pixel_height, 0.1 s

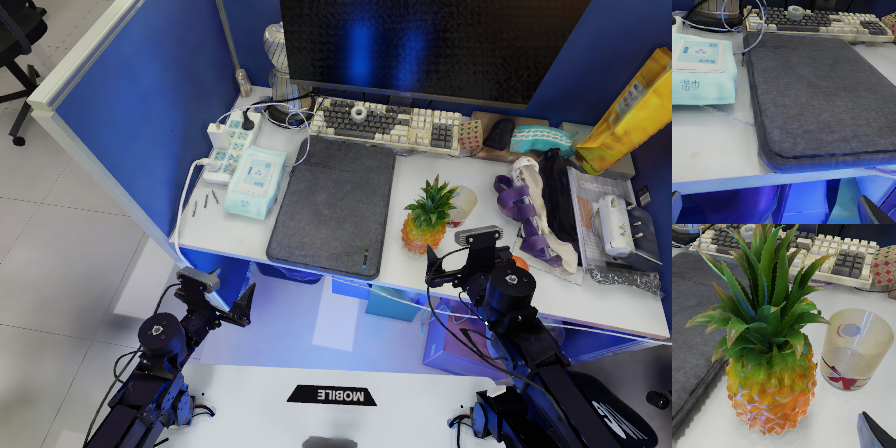R 238 639 311, -19 37 91, 98 0 20, 88. L -208 701 260, 43 24 87, 90 -15 -40, 88. Camera 814, 1 87 49, 100 -1 0

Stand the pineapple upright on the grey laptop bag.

R447235171502500500500
